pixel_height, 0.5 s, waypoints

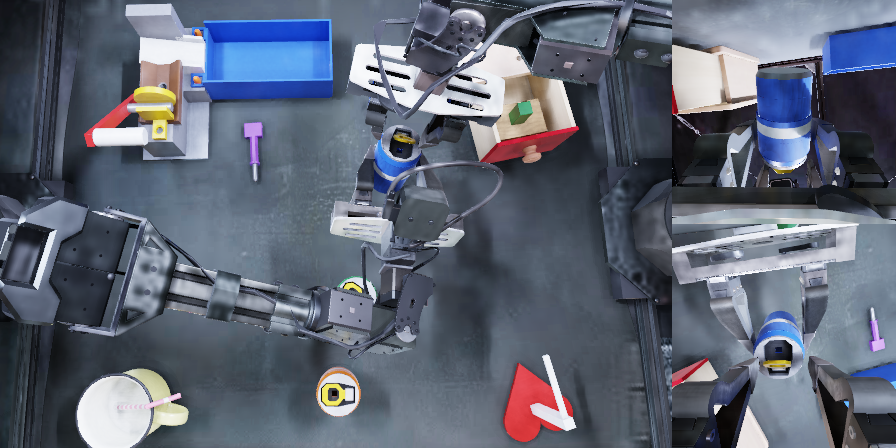R 74 567 206, -11 99 -12, -97 -9 21, 43. L 73 620 197, 6 23 97, -99 -12 9, 51. Camera 744, 0 98 18, 100 0 0

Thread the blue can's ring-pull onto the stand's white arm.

R404138173500500499501 L395157123500500500459
